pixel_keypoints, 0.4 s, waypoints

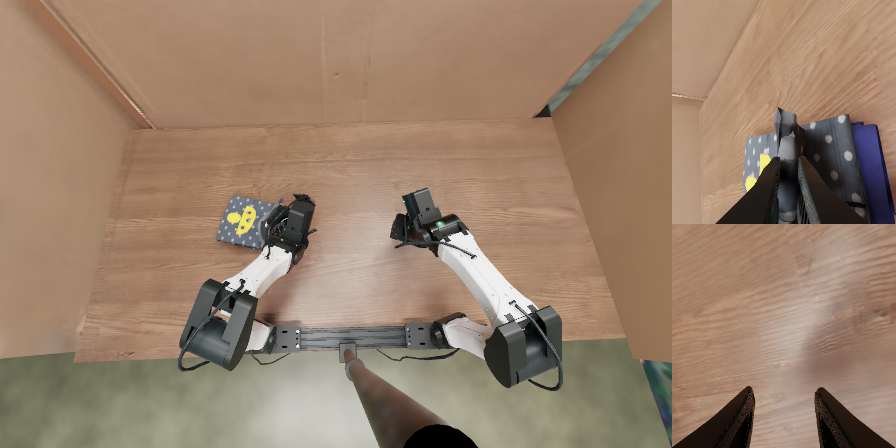R 187 18 846, -15 1 99, 94 32 14, 39. L -168 -43 891, -36 -50 78, 63 49 60, 12. Camera 930, -1 -33 -94

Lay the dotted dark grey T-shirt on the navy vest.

R584514497555507496575519498 L455513509445485502440480510
